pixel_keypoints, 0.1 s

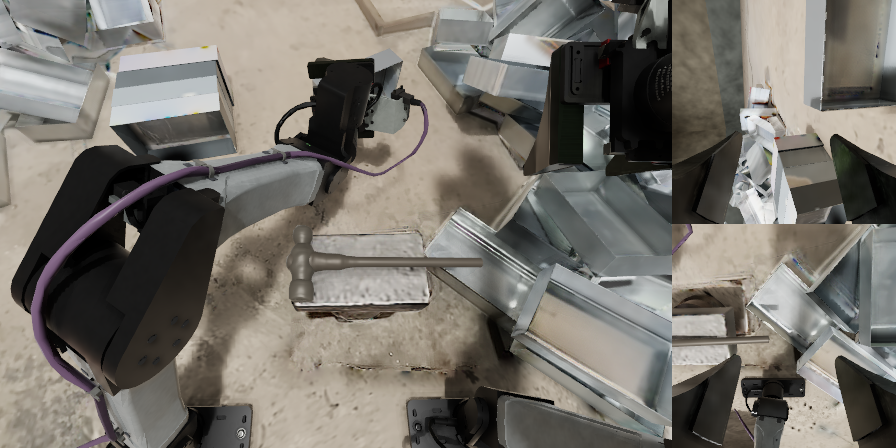R 256 -66 324, -2 -2 100, 100 1 2, 87. L -16 -249 546, 10 -77 63, 9 64 76, 81. Camera 559, 2 -44 -90

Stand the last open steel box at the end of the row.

R870359500 L498345518508332517502246514
